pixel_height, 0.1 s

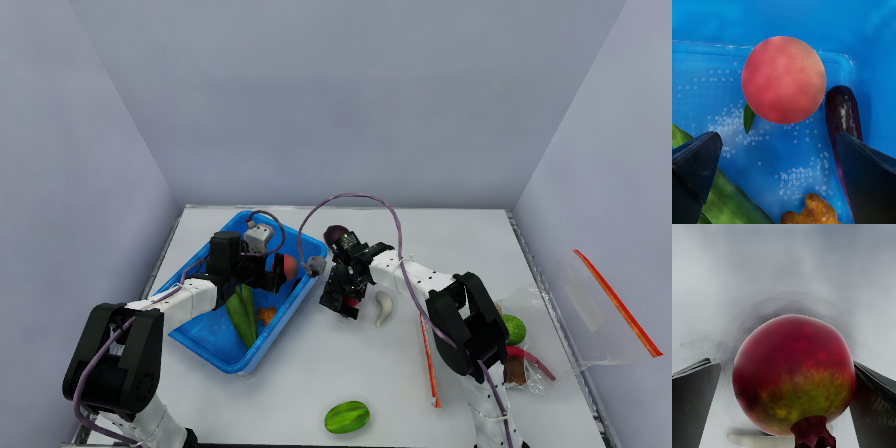R 22 831 473, -38 90 20, 25 -11 96, 90. L -189 778 520, 41 59 70, 89 -8 -45, 90. Camera 864, -1 75 66, 100 1 0

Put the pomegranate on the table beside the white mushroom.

R348296037500500500501 L269272086500500500501
